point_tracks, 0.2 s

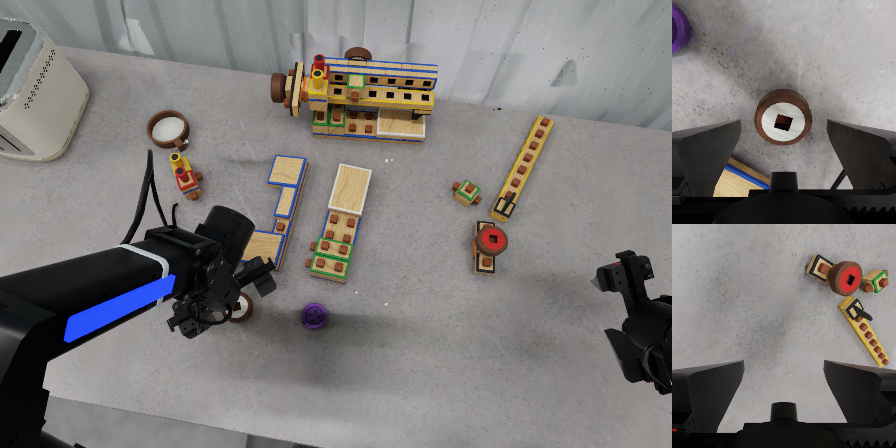R 359 111 576, 2 -5 100, -29 -96 -4, 70. L -166 134 707, 0 38 92, -85 48 -20, 75. Camera 757, 0 -37 -93
0: (673.0, 334.7, 0.456)
1: (613.5, 339.0, 0.578)
2: (595.9, 275.0, 0.574)
10: (215.6, 287.6, 0.596)
11: (208.3, 321.1, 0.697)
12: (260.3, 290.9, 0.716)

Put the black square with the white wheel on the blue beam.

0: (672.8, 334.7, 0.456)
1: (613.3, 338.9, 0.578)
2: (596.0, 275.2, 0.574)
10: (217.9, 289.9, 0.611)
11: (210.7, 322.0, 0.713)
12: (261.3, 292.7, 0.731)
